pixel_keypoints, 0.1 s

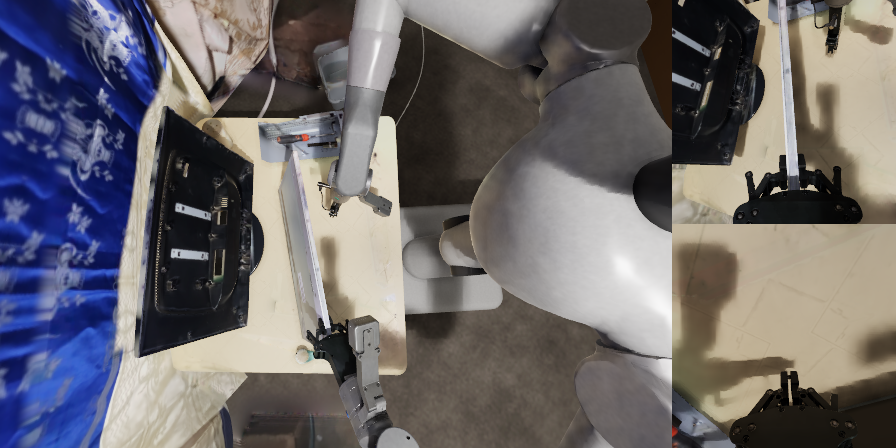R -6 -58 817, -13 16 98, -21 96 -18, 3. L -21 212 566, -39 -46 80, 92 -12 37, 12. Camera 839, 0 -20 -98

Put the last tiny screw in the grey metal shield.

R501442508495455505494461507 L514726500494647496486651504
